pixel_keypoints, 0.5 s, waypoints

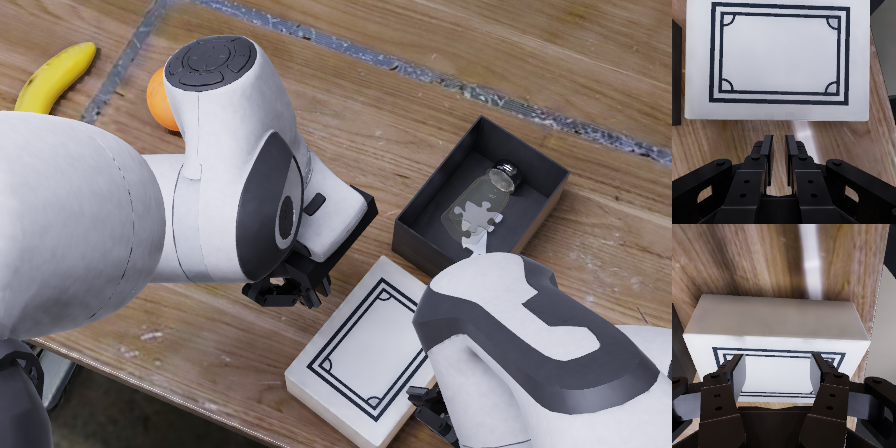R 96 139 975, -44 9 90, -57 74 -35, 47. L -23 62 1019, 21 55 81, -61 72 -33, 10. Camera 1046, 0 -42 -91

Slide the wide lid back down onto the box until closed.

R685770511635711512592797512 L446494501465615500487576501
